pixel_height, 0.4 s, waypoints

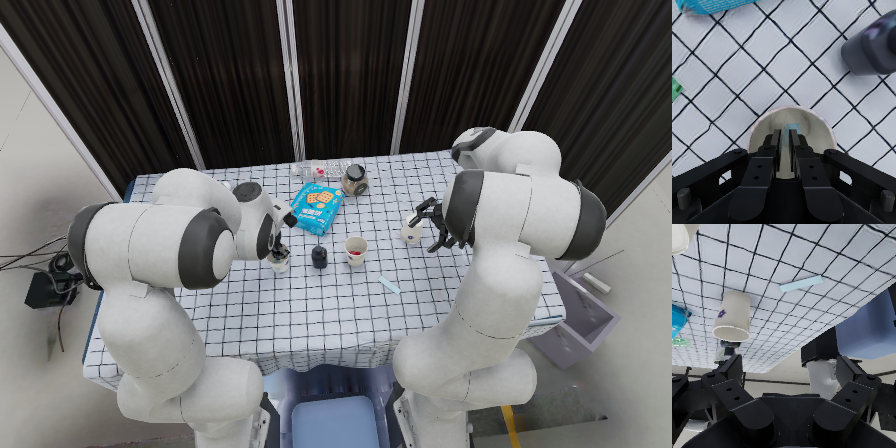R 225 939 604, -70 62 -35, 45 0 -89, 85. L -188 1039 613, 7 99 8, 76 0 -65, 9. Camera 1114, -1 82 57, 100 1 0

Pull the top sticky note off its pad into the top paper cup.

R420238176500500499501 L275249104500500499501
